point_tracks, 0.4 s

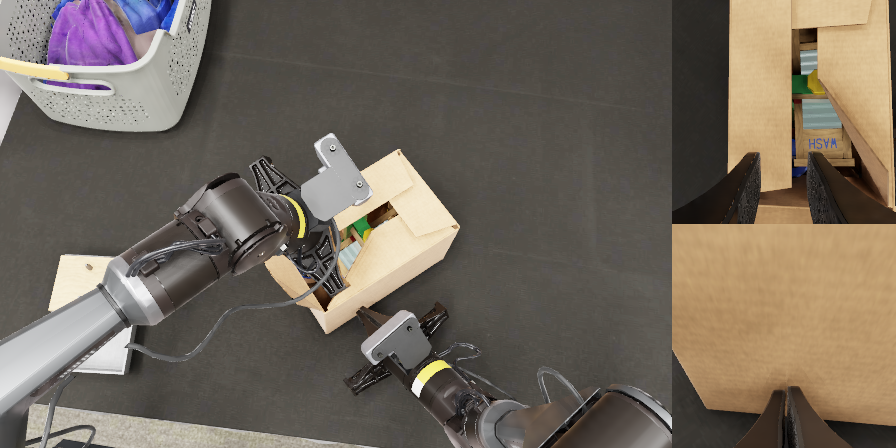R 42 129 821, -54 -45 71, 78 -58 23, 0. L -18 1 683, 27 1 96, 53 83 -16, 24. Camera 854, 0 -36 -93
0: (421.7, 371.0, 0.736)
1: (360.5, 321.6, 0.819)
2: (371.5, 312.7, 0.823)
10: (282.7, 224.1, 0.567)
11: (330.0, 240.9, 0.679)
12: (310.2, 209.6, 0.686)

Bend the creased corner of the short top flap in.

10: (260.9, 275.4, 0.552)
11: (298.0, 287.5, 0.669)
12: (299.7, 241.6, 0.668)
